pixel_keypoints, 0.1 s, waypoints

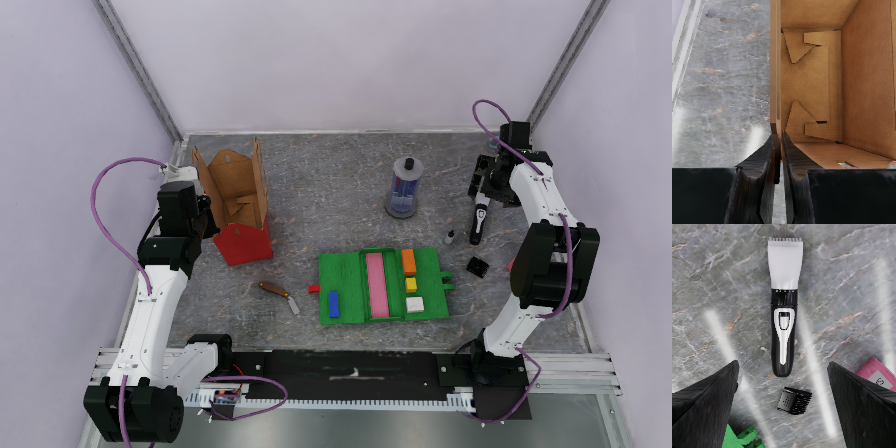R 397 -67 992, 19 7 98, 94 27 -20, 74. L -304 -12 887, -17 -38 91, 97 -21 10, 2. Camera 970, -4 -50 -87

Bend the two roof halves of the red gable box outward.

R663452499633455499673470498 L344529498363492497357495500
